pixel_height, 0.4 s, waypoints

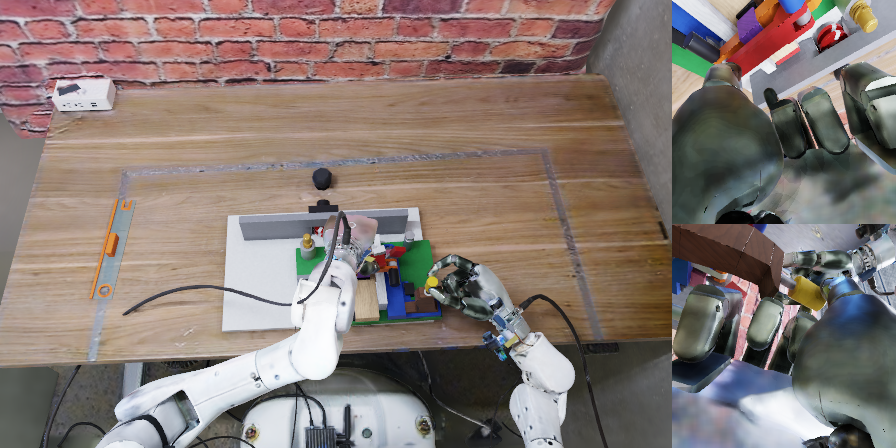R 177 945 399, -87 -49 -5, 5 1 -100, 17, tips 43 -147 237, 44 -173 237, 32 -140 150, 53 -143 142, 67 -149 120. L 68 966 470, 29 95 12, -13 -9 99, 34, tips -8 144 239, -7 189 237, 4 149 142, 22 154 132, 41 162 118. Camera 1123, 0 88 48, 100 0 0

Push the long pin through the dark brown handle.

R432284169500499500483 L371253157500500500502t500500500i500500500r500500500l500500500
